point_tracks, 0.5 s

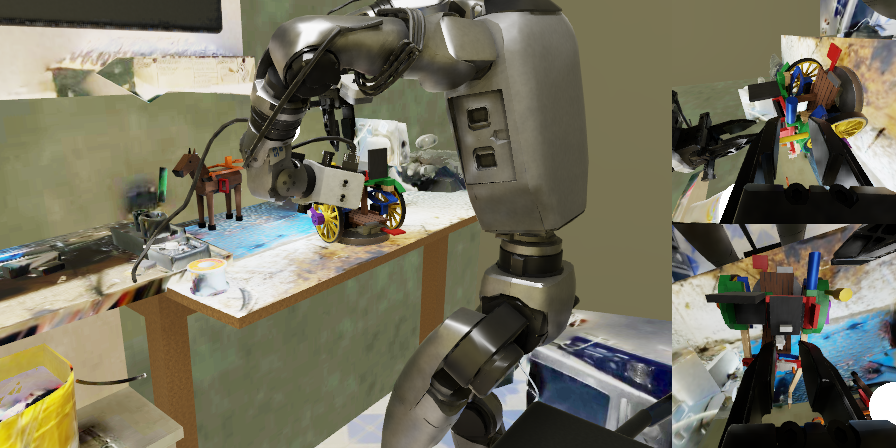R 11 -137 936, 13 97 20, -83 21 -51, 20. L 10 -59 858, 56 1 83, -19 98 11, 26. Camera 302, 0 -96 -29
0: (333.4, 71.8, 0.913)
1: (352.1, 142.2, 0.947)
2: (332.6, 145.4, 0.926)
10: (294.9, 180.2, 0.758)
11: (339.4, 200.5, 0.860)
12: (345.0, 171.7, 0.855)

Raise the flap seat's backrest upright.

0: (333.3, 71.7, 0.913)
1: (352.2, 142.1, 0.947)
2: (332.4, 145.4, 0.926)
10: (299.6, 180.5, 0.767)
11: (343.0, 200.2, 0.869)
12: (348.6, 171.6, 0.864)
